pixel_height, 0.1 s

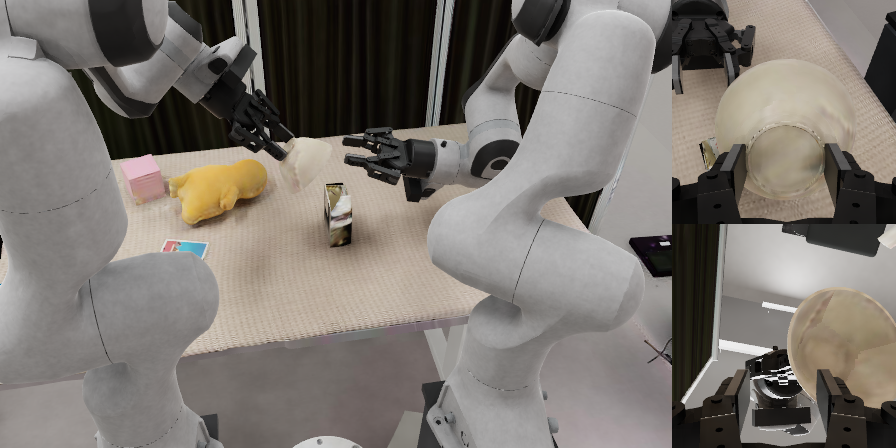R 34 673 968, -97 -22 -11, 7 19 -98, 40. L -97 619 911, 72 68 -12, -18 1 -98, 45. Camera 870, 0 66 75, 100 0 0

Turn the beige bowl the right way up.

R346153192502502501499 L282143251499500500490
